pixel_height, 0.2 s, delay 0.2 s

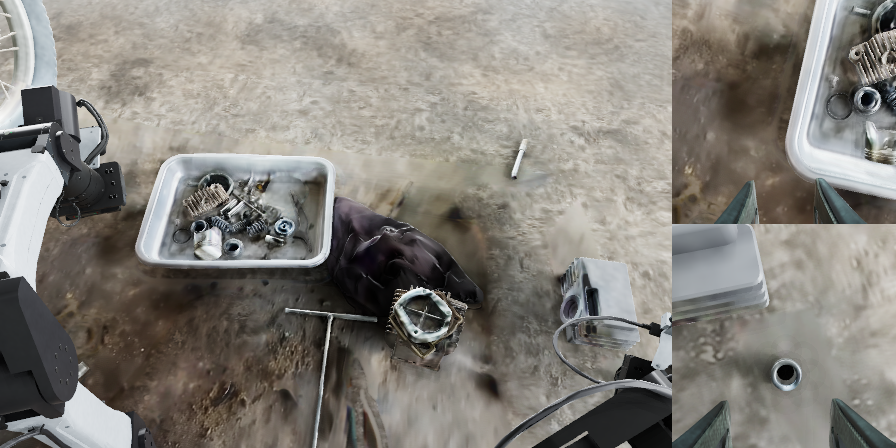R 456 771 258, 16 88 46, 94 1 -35, 49. L -365 638 497, -10 91 41, 97 1 24, 30. Camera 830, 0 81 58, 100 0 0

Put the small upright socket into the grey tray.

R637382059500500500499 L106205189499501499499
